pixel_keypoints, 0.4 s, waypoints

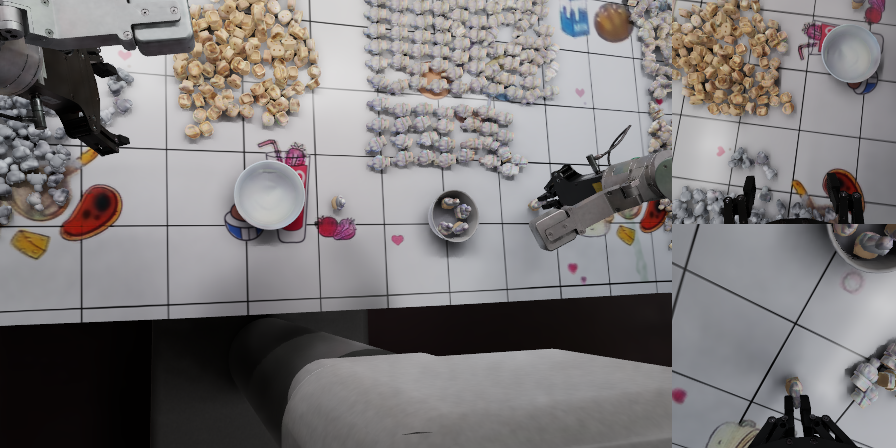R 333 -37 818, -29 11 95, -48 -87 -5, 7. L -237 -124 543, 13 3 99, 20 98 -5, 69. Camera 707, 30 -11 -95

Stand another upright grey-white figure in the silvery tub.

R779442482720473484713454484 L192266500282387500266258500
